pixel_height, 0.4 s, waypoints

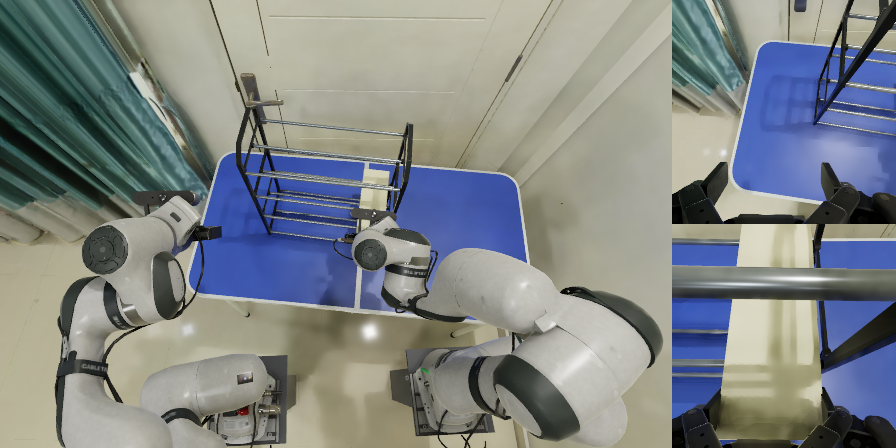R 110 1004 396, 9 88 46, 99 -3 -14, 85. L -338 784 328, -2 88 47, 100 1 2, 89. Camera 1164, 1 91 40, 100 -1 0

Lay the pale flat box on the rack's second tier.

R368239158499500503460
